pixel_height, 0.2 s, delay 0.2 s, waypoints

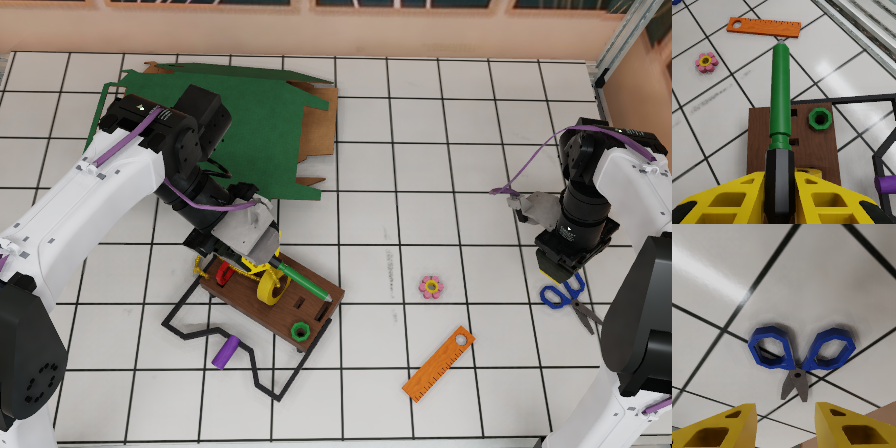R 381 784 320, 16 96 -22, 78 1 63, 28. L -57 683 287, 64 71 -31, -54 13 -83, 14. Camera 859, 4 90 44, 100 -5 0

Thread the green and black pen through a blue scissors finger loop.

R577276070487505491501 L263261174494501502486
